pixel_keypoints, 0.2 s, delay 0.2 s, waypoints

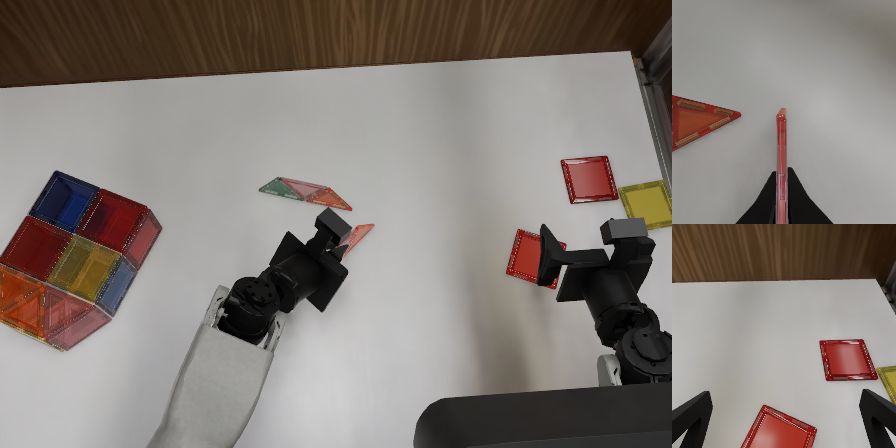R 321 9 911, -9 -71 70, 100 -7 6, 89. L 5 37 1005, 54 -33 78, 73 64 -24, 6. Camera 1002, 0 -36 -93

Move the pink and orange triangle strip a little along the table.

L453575469509534472498520471
